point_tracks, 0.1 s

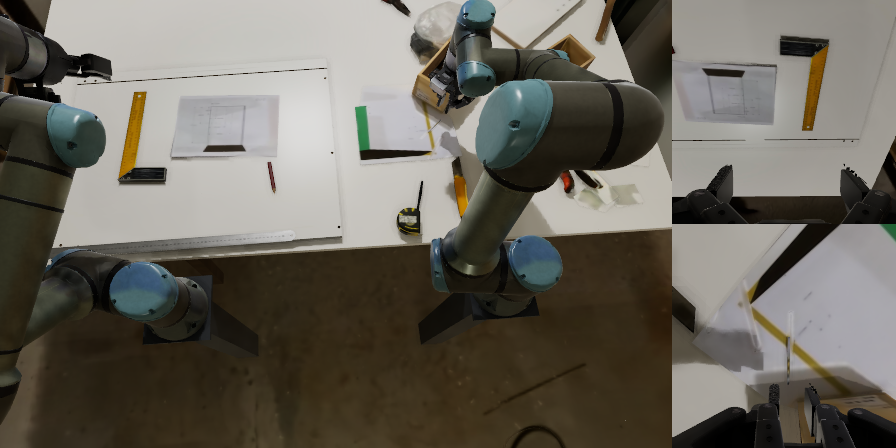R 299 -327 1226, 0 36 93, -72 -65 25, 23. L -476 -281 845, -2 -14 99, -100 5 -2, 88. Camera 1115, 0 -36 -93
0: (455.9, 75.4, 1.114)
1: (451.2, 109.3, 1.220)
2: (438.9, 100.1, 1.231)
10: (44.4, 61.2, 0.726)
11: (55.3, 76.9, 0.844)
12: (112.6, 74.1, 0.845)

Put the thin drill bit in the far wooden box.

0: (453.2, 83.1, 1.141)
1: (448.9, 115.7, 1.247)
2: (436.7, 106.6, 1.258)
